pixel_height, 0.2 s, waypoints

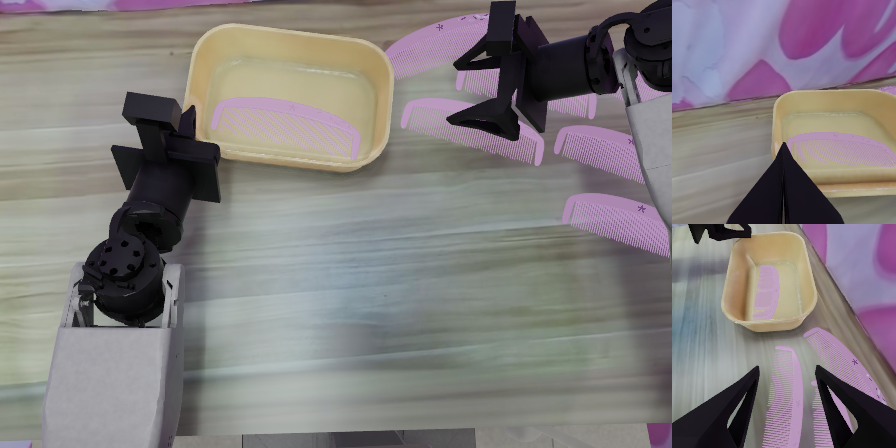R 175 542 254, -70 70 10, 19 5 98, 68. L -137 545 217, 12 41 90, 99 1 -14, 0. Camera 624, 5 98 17, 100 -5 0

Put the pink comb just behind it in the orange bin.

R465094081501500500501
